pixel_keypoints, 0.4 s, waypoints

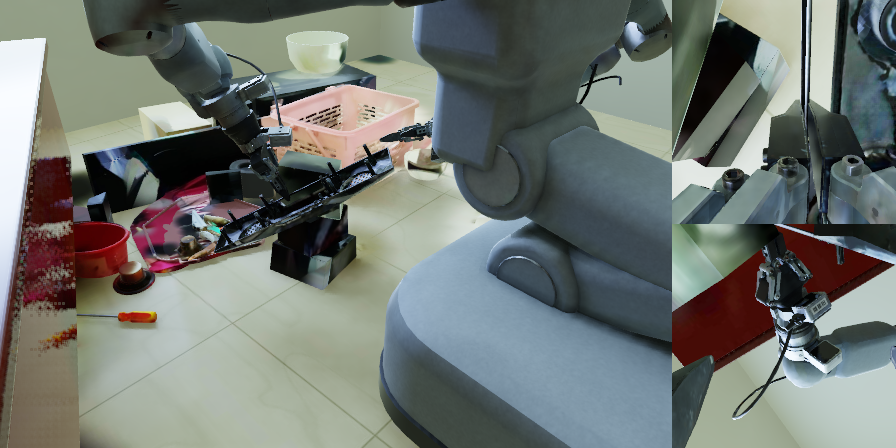R 125 -193 1177, -87 25 -44, 45 2 -89, 86. L -102 -57 1097, 47 76 45, 1 51 -86, 3. Camera 780, 0 -85 -53

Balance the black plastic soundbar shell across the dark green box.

R589320466533339466562327459 L431317501474378502472376498
